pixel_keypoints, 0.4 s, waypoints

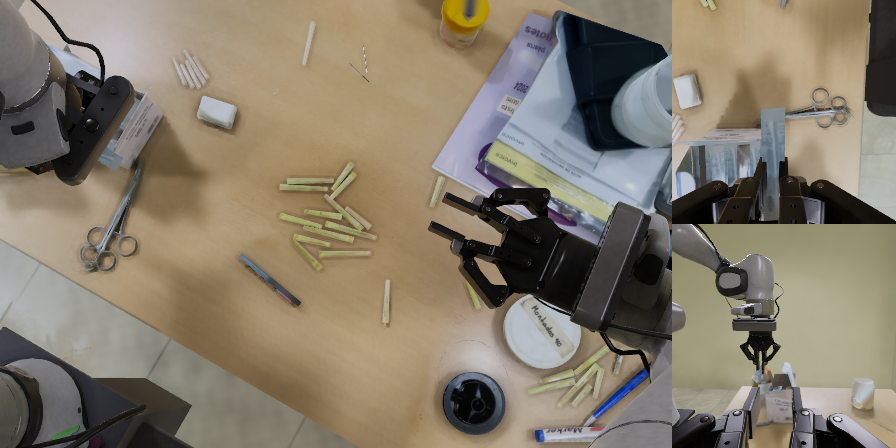R 117 -8 793, -90 -43 9, 44 -88 18, 30. L -312 -99 937, 1 23 97, -49 85 -20, 13. Camera 1095, 0 -20 -98

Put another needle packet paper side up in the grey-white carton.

R717561500602515502620459501 L199286540230349538239329535
